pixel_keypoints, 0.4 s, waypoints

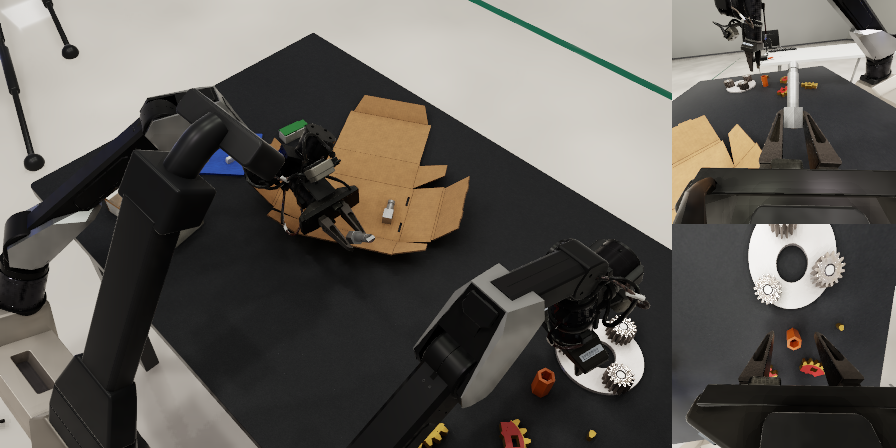R 349 193 987, 25 54 80, 44 68 -59, 55. L 31 21 1102, 57 63 -52, -82 49 -30, 22. Camera 964, 0 -65 -76

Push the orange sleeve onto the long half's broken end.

R730649500701675500735738497 L479454499513522502523513496
